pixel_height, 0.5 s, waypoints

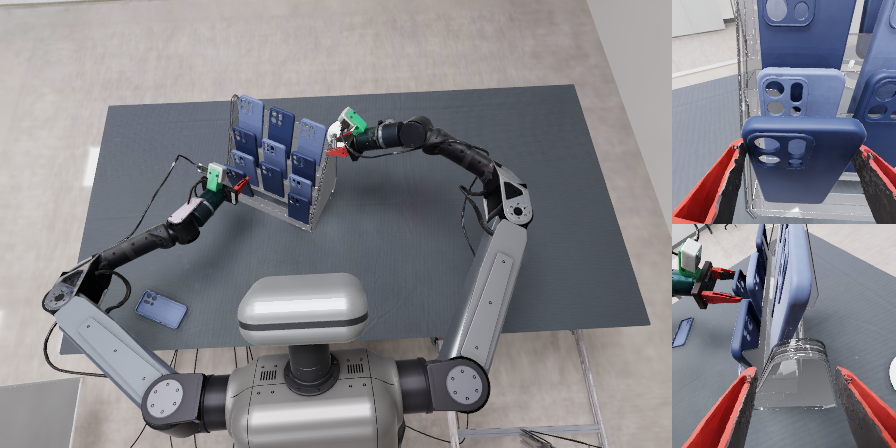R -10 852 508, -82 55 18, 40 31 87, 50. L -303 948 469, 36 41 83, 92 0 -40, 71. Camera 1141, -1 95 32, 100 1 0

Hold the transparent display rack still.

R334146289500500500488 L241183135489501504486
